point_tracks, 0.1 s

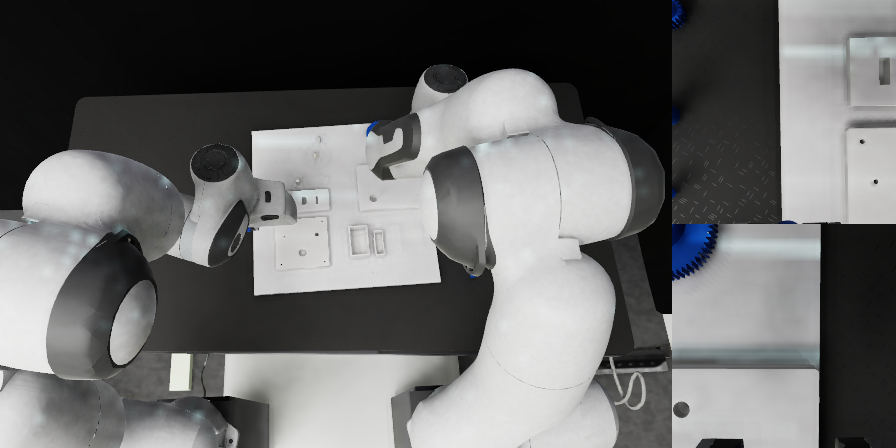R 179 -131 1104, 1 37 93, 100 -8 2, 34. L -173 3 1029, 1 33 94, 100 -6 1, 11. Camera 1057, -1 -35 -94
0: (429.7, 131.7, 0.992)
1: (408.0, 163.1, 1.103)
2: (433.6, 161.2, 1.104)
10: (236.4, 203.3, 0.916)
11: (255.9, 225.2, 1.029)
12: (240.0, 226.2, 1.029)

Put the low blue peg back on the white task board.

0: (457.5, 164.6, 0.961)
1: (432.3, 192.6, 1.073)
2: (458.5, 190.4, 1.074)
10: (272.4, 176.8, 0.951)
11: (284.7, 202.5, 1.064)
12: (274.9, 203.3, 1.063)
